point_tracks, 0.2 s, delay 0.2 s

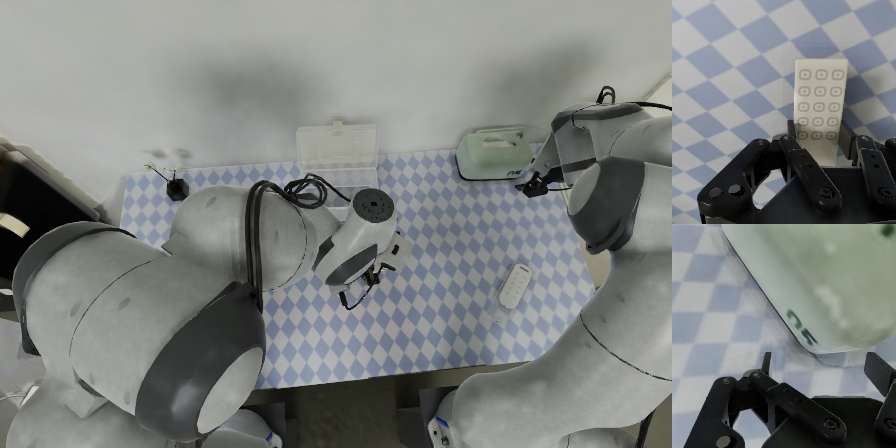R 528 -137 1079, -29 2 96, 54 -82 18, 88. L 64 106 941, 1 40 92, -28 -88 39, 44. Camera 950, 0 -41 -91
0: (560.4, 168.2, 0.964)
1: (515.5, 190.6, 1.069)
2: (532.9, 160.0, 1.088)
10: (365.4, 250.6, 0.832)
11: (358.2, 255.1, 0.954)
12: (366.3, 279.3, 0.929)

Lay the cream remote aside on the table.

10: (369.9, 286.2, 0.793)
11: (364.4, 294.7, 0.908)
12: (367.1, 304.5, 0.898)
